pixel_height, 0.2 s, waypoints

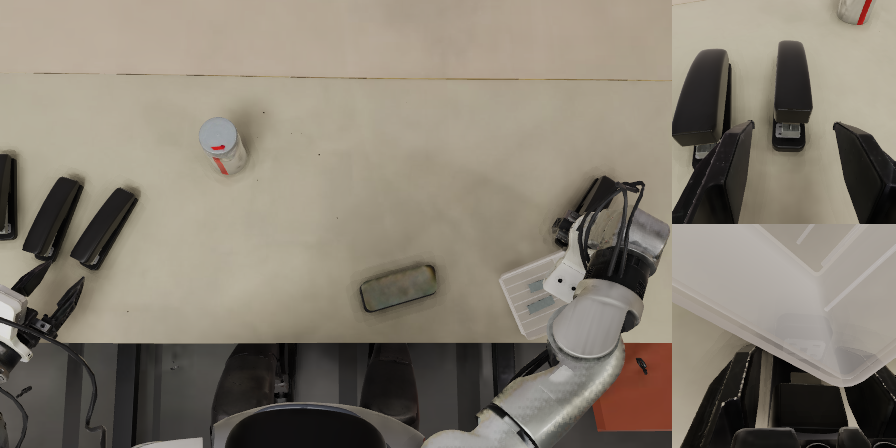R 372 840 125, 11 98 18, -86 1 51, 41. L -332 788 58, 40 44 81, 90 -1 -44, 43. Camera 855, 3 99 16, 100 -3 0

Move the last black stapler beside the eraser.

R576235024501501501499 L063277067500500500501
